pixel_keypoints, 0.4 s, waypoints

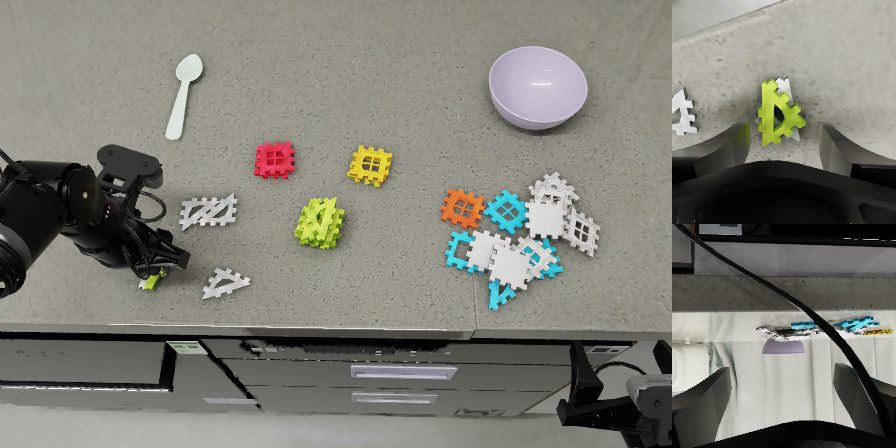R 313 143 643, -7 -66 75, -100 6 -3, 85. L -245 39 747, 14 29 95, -94 -25 22, 53. Camera 715, -3 -45 -89

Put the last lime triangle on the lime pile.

R837848500829689500736699500 L267515527289543523341567522
